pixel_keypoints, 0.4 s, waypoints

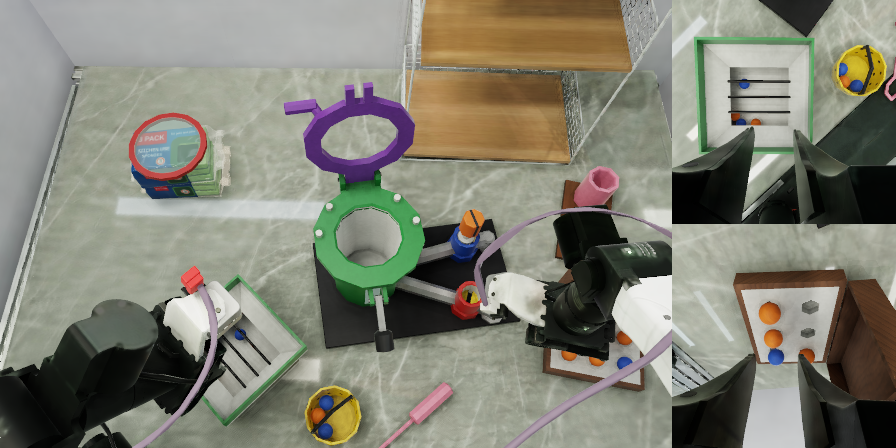R 338 156 781, 4 42 91, 23 -89 40, 34. L -151 159 668, 52 -13 84, 69 64 -33, 31. Camera 869, -3 -43 -90

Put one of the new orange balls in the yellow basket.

R773647518738709514739657514 L291756501388716501364675498
